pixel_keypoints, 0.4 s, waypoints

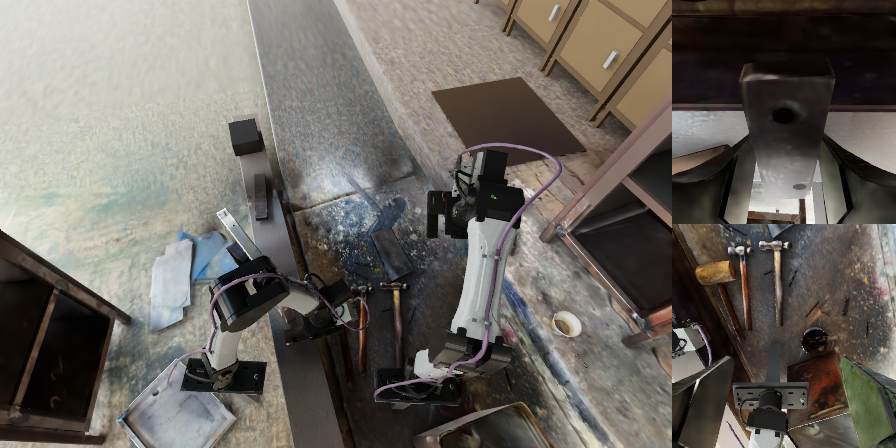R 264 24 792, 2 9 100, 100 5 -2, 87. L -69 324 1059, 10 52 85, 28 80 -53, 48. Camera 1362, 0 -56 -83

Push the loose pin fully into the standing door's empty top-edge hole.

L470639470477663484476651462
